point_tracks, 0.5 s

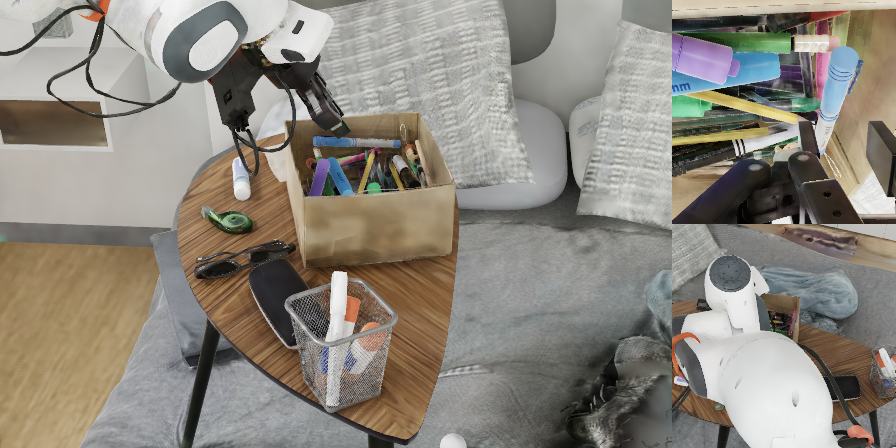R 1 -143 1586, 47 54 70, -25 -68 69, 32. Camera 820, -1 -86 -52
0: (294.4, 65.7, 1.502)
1: (341.7, 132.6, 1.568)
2: (332.3, 109.4, 1.604)

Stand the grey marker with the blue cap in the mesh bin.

0: (292.8, 76.2, 1.513)
1: (340.1, 141.4, 1.580)
2: (330.1, 118.2, 1.615)
